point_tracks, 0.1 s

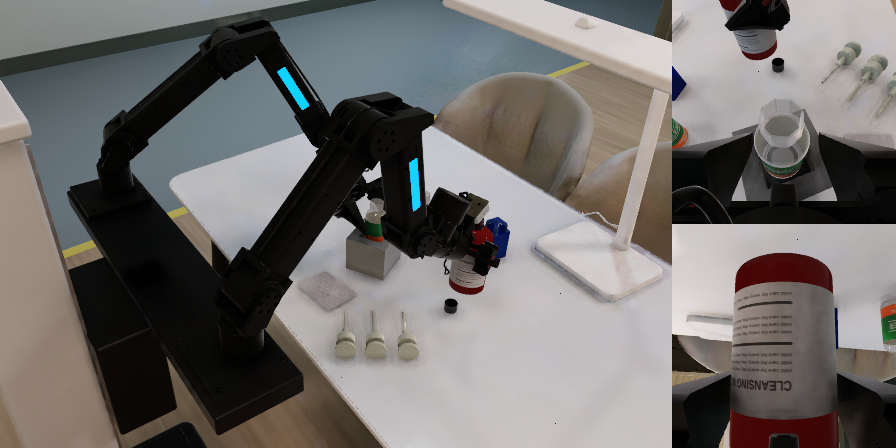R 272 52 1240, 63 14 76, -68 -38 63, 63. L 84 -1 1334, 51 85 -11, -75 38 -54, 58. Camera 871, 0 -82 -57
0: (445.6, 243.8, 1.149)
1: (494.7, 259.8, 1.214)
2: (459.8, 242.2, 1.266)
10: (346.9, 174.5, 1.347)
11: (362.8, 230.5, 1.313)
12: (389.6, 216.4, 1.355)

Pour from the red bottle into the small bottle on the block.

0: (429.7, 234.0, 1.140)
1: (476.9, 249.8, 1.210)
2: (446.4, 238.3, 1.254)
10: (346.8, 174.5, 1.347)
11: (362.6, 230.6, 1.312)
12: (389.7, 216.3, 1.355)
